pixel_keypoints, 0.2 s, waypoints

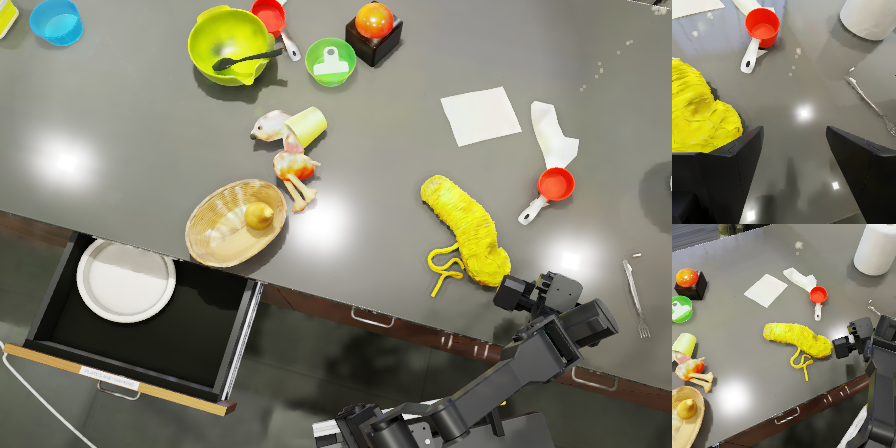R 412 132 904, 42 -34 84, 88 38 -28, 58. Camera 1011, 0 -27 -96

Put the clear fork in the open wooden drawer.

R777666519758603512791635518
